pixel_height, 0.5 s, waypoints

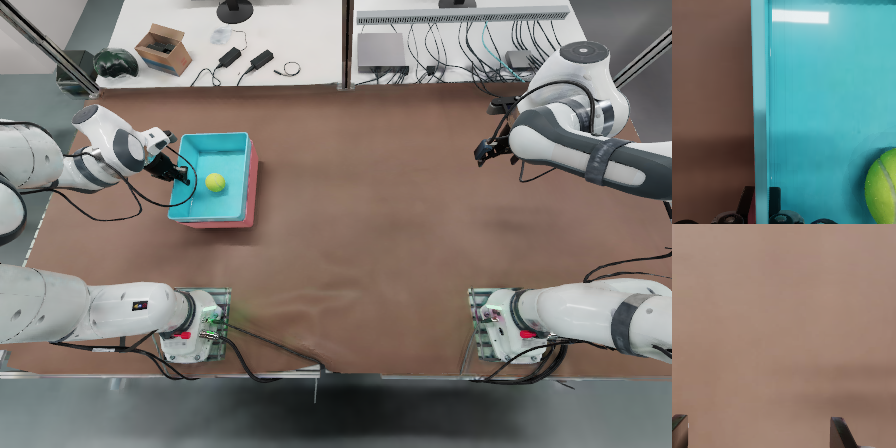R 460 678 426, 12 99 0, 99 -12 0, 84. L -563 837 461, 12 99 4, 99 -12 1, 8. Camera 939, -2 94 33, 100 2 0

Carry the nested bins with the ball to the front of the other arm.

R496164261500500500501 L188183090496501499526
